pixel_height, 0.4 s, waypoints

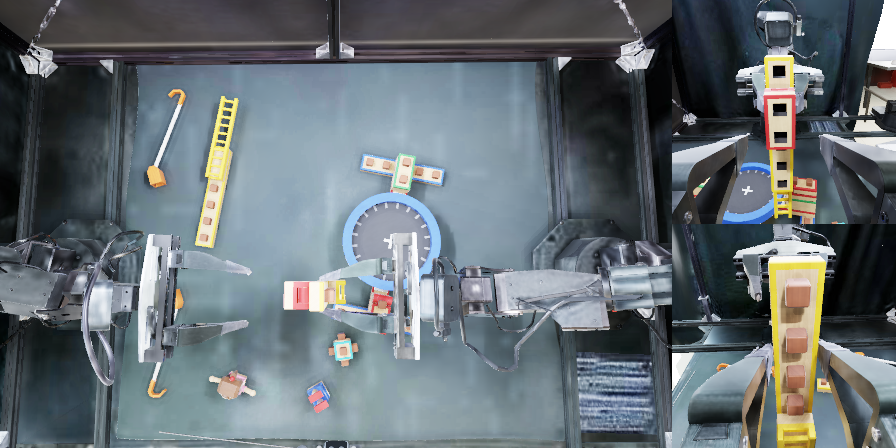R -13 547 -24, -100 1 0, 0 0 100, 30. L -121 541 -28, 100 0 -2, -2 1 -100, 53. Camera 853, -1 99 11, 100 1 0

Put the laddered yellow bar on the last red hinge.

R329295307500500500470 L251297307499498501501
